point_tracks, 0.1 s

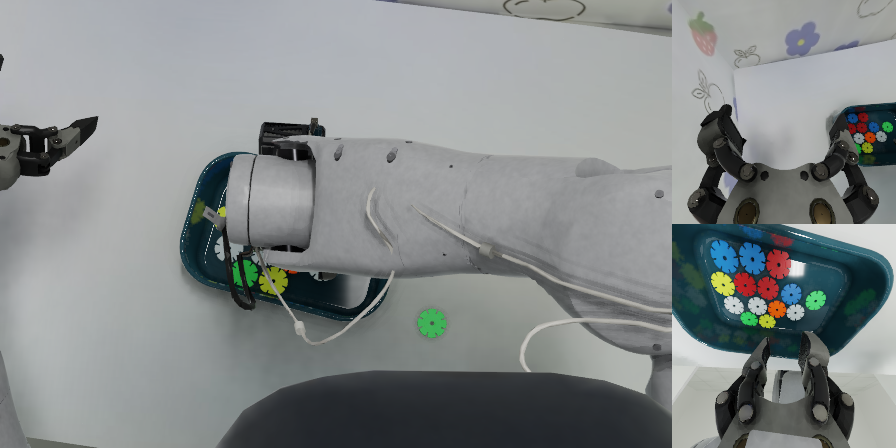R -37 33 940, 0 20 98, 100 5 -1, 40. L -304 -126 842, 25 -65 71, 95 31 -4, 121. Camera 1020, 0 -19 -98
0: (298.5, 233.1, 0.822)
1: (276.4, 251.8, 0.940)
2: (330.1, 254.4, 0.940)
10: (-33.1, 171.8, 0.756)
11: (99.4, 120.7, 0.839)
12: (-31.0, 77.7, 0.844)

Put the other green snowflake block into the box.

0: (330.2, 244.1, 0.806)
1: (303.5, 261.4, 0.924)
2: (357.8, 264.0, 0.924)
